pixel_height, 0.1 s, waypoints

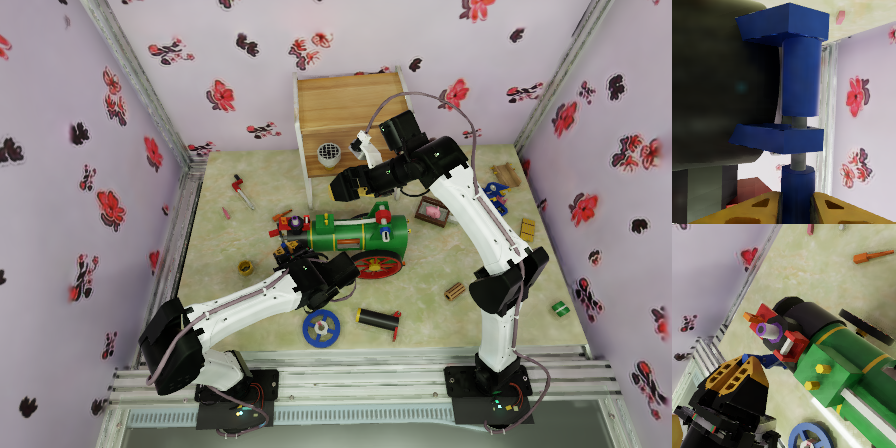R 9 639 475, -77 64 9, 58 62 54, 93. L -138 757 399, -47 38 79, -86 1 -52, 12. Camera 961, -2 85 53, 100 2 0

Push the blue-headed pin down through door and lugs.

R347193323501499500500 L286251195498500501488
